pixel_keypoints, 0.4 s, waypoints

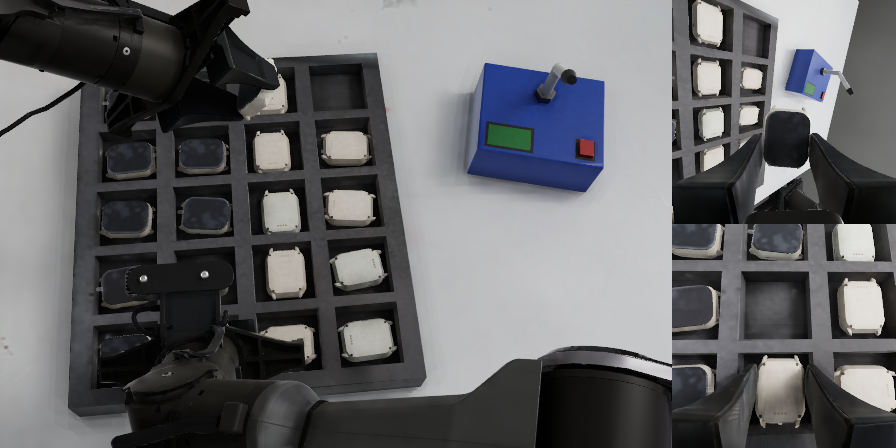R -113 103 695, -8 -9 99, 100 -6 7, 37. L -75 -110 626, 70 12 71, 67 -47 -58, 38. Camera 724, 5 -41 -91

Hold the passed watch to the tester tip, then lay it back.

R361733504332680501411670504 L277236500427273505392323495
